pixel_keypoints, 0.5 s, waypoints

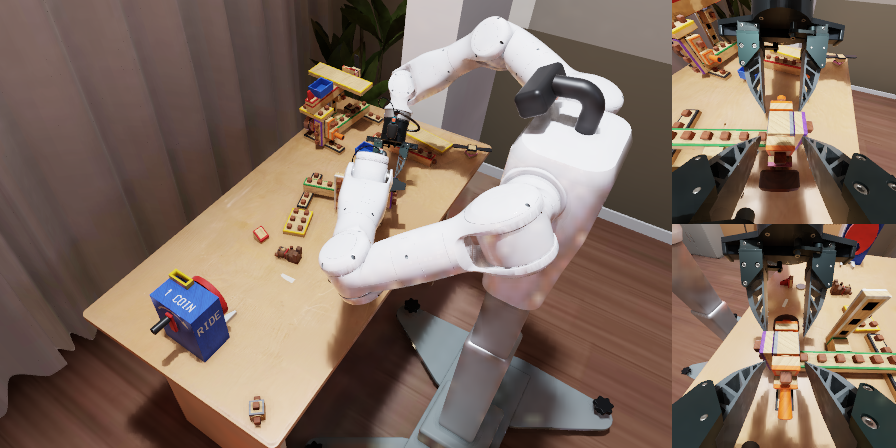R 145 -144 1455, -19 98 5, -96 -20 19, 49. L 127 -105 1416, 20 2 98, 96 18 -20, 49. Camera 1036, 0 -70 -71

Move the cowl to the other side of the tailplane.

R558363500562429500536421501 L540438493558447493531441494
